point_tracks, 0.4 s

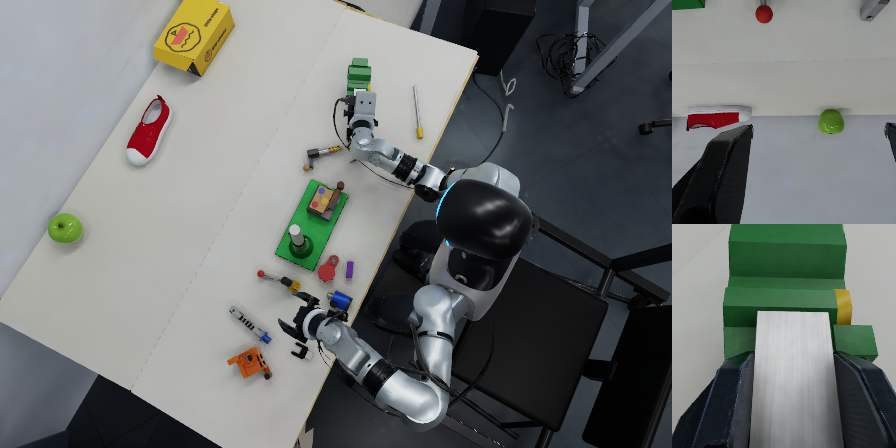R 63 -327 1193, -1 -82 58, 100 4 7, 32. L -101 182 978, -63 -18 75, -48 86 -19, 58. Camera 1159, 0 -24 -97
0: (361.7, 131.7, 1.124)
1: (350.1, 99.2, 1.192)
2: (369.7, 100.4, 1.195)
10: (323.2, 328.3, 0.888)
11: (280.0, 324.8, 0.971)
12: (298.1, 292.4, 0.986)

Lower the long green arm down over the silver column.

0: (373.3, 134.9, 1.093)
1: (355.8, 95.3, 1.131)
2: (363.1, 94.7, 1.137)
10: (323.1, 328.3, 0.888)
11: (279.9, 324.9, 0.971)
12: (298.1, 292.3, 0.986)
